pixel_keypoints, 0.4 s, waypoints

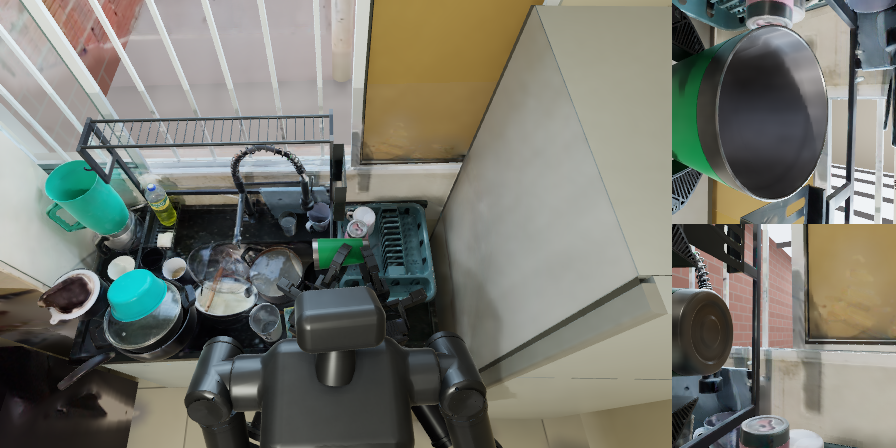R 76 79 1195, -30 -83 46, 0 49 87, 100. L 36 80 1196, 48 -77 43, 0 -49 -87, 80. Camera 1368, 0 -48 -88

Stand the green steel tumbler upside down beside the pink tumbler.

R538591503526530525524543481 L493590500512534515512547485
